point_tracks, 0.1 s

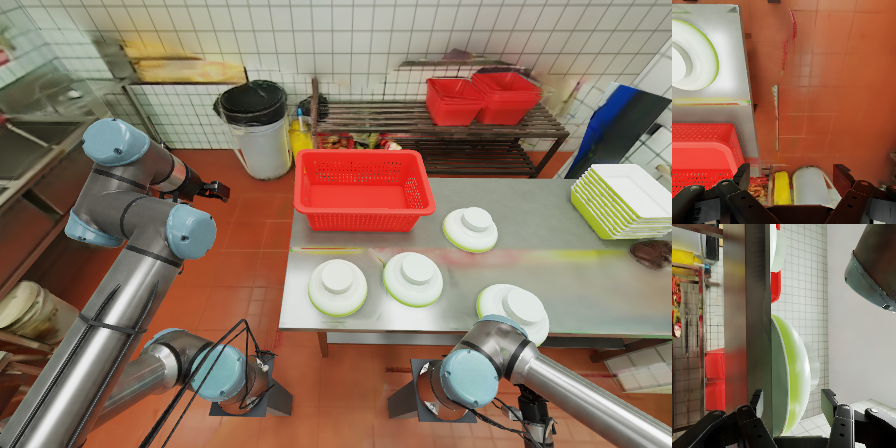R 619 442 848, 1 -97 24, -1 -24 -97, 64. L -341 -69 702, 0 18 98, -100 -2 1, 88. Camera 932, -1 -63 -78
0: (532.1, 401.5, 0.820)
1: (517.4, 356.5, 0.889)
2: (535.5, 363.5, 0.807)
10: (183.8, 183.5, 0.584)
11: (189.6, 198.2, 0.702)
12: (229.4, 198.8, 0.702)

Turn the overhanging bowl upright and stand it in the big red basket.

0: (532.3, 388.5, 0.820)
1: (517.5, 344.4, 0.889)
2: (535.6, 350.2, 0.807)
